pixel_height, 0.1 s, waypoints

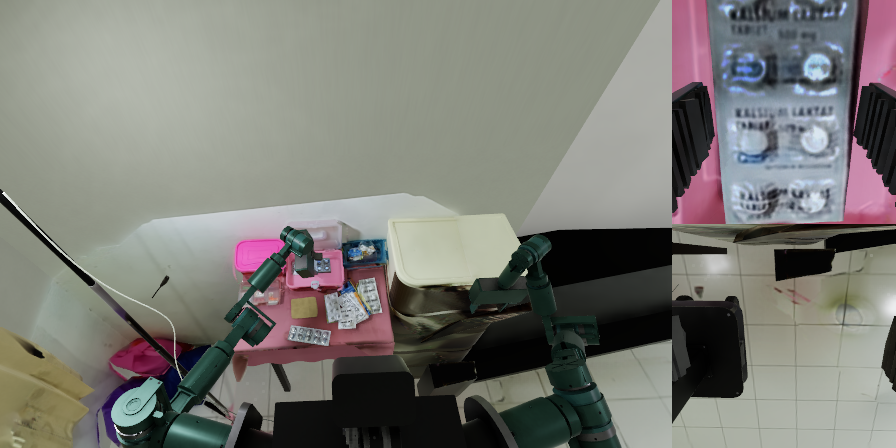R 471 1078 520, 0 100 2, 100 0 5, 80. L -107 1148 739, 20 95 23, 6 22 -97, 60. Camera 1221, -1 77 63, 100 2 0

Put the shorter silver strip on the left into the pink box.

R486308143500500500500 L316268037500500500497
